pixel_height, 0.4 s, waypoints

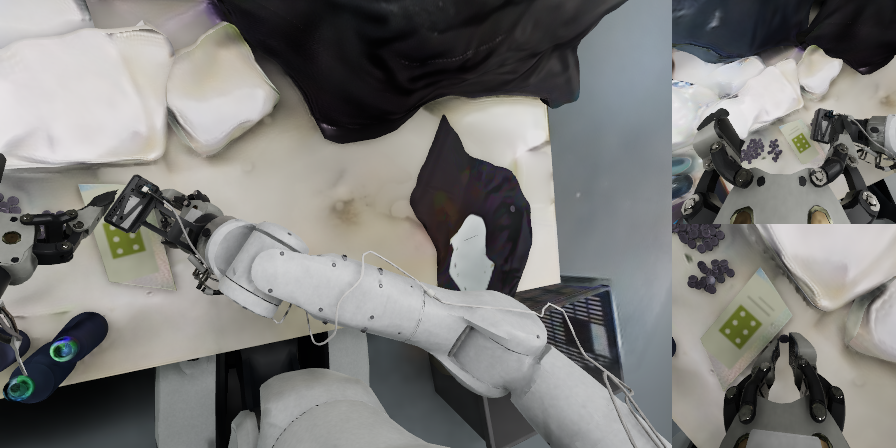R -54 670 21, -55 77 34, 52 0 85, 12. L -150 455 49, 22 59 78, 96 3 -29, 120. Camera 717, 33 94 -1, 94 -33 0

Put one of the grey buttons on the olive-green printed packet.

R144211039500499500488
